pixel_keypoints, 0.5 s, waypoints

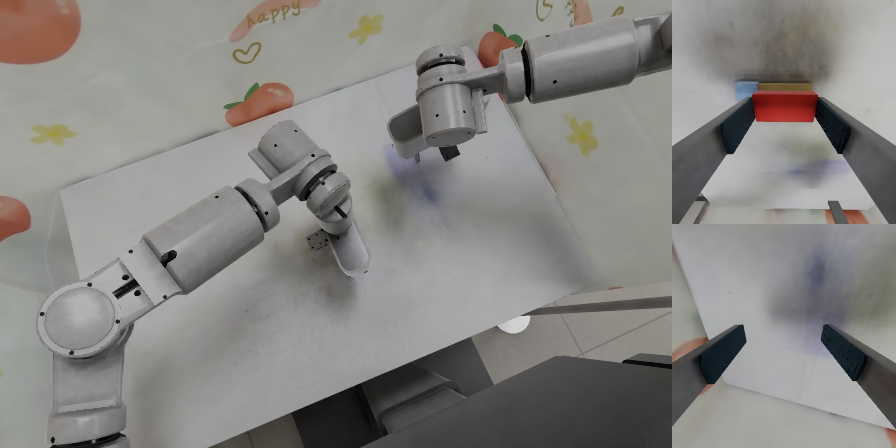R 196 -150 808, 22 14 97, -89 44 14, 79. L 14 30 787, 7 21 98, -40 -89 22, 58. Camera 833, 0 -24 -97

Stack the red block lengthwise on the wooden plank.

R601351500623368501578401499 L504512536501506529515553532
